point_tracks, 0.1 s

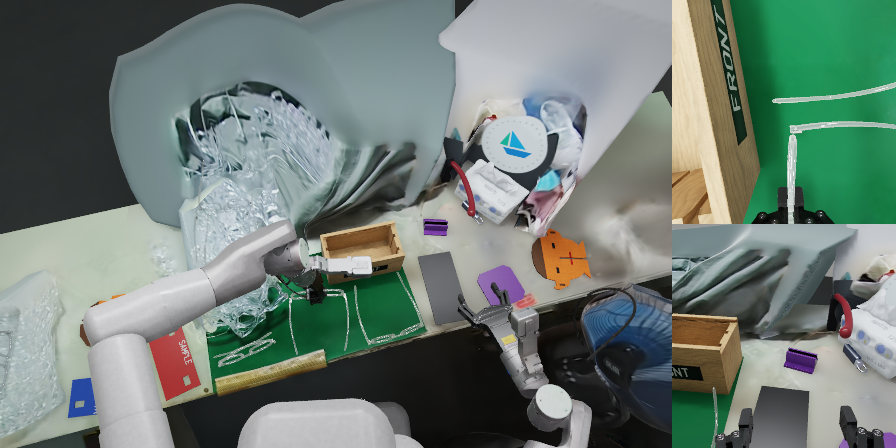R 308 154 1017, -31 -72 63, 94 -31 11, 70. L -33 164 1143, 27 39 88, 7 90 -42, 4. Camera 1133, -1 -44 -90
0: (509.1, 344.3, 0.942)
1: (460.0, 302.3, 1.012)
2: (498.2, 288.7, 1.022)
10: (306.5, 277.2, 1.037)
11: (322.7, 296.5, 1.138)
12: (322.1, 287.0, 1.148)

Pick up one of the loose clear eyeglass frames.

10: (306.5, 277.3, 1.037)
11: (322.7, 295.9, 1.138)
12: (322.2, 287.9, 1.147)
